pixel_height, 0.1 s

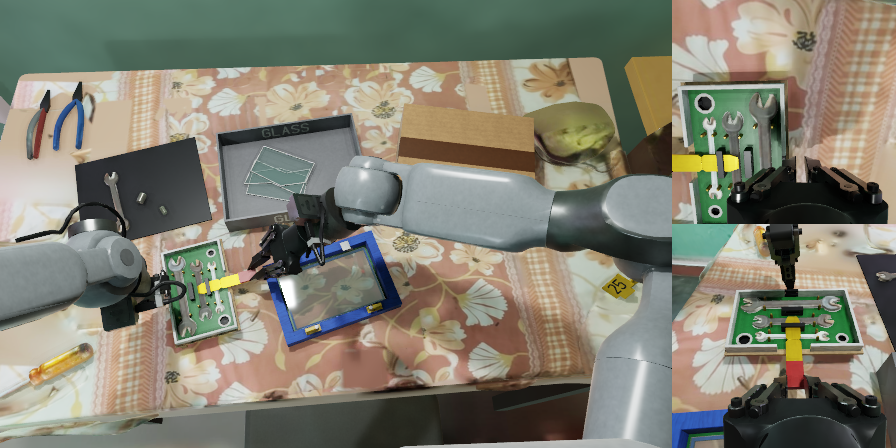R -151 877 291, -64 74 -18, -28 -1 96, 20. L -313 883 243, -3 99 10, -96 -1 -27, 11. Camera 916, 0 91 41, 100 0 0

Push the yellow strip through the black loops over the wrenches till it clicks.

R249275039500500500480 L160301033500500500499
